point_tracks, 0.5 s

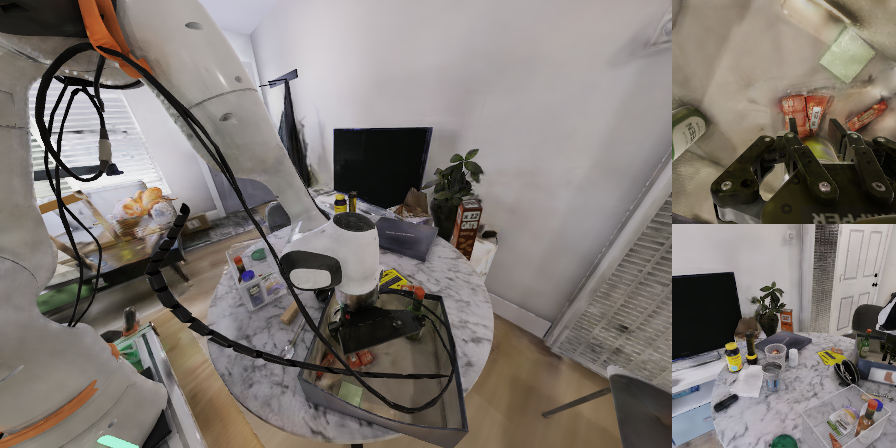R 56 295 491, 8 88 47, -97 19 -18, 39. Camera 567, -8 -88 -47
0: (357.0, 310.5, 0.434)
1: (369.9, 339.5, 0.496)
2: (347.3, 346.6, 0.485)

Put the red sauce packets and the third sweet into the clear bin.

0: (358.3, 318.6, 0.447)
1: (377.1, 343.9, 0.513)
2: (340.9, 355.3, 0.495)
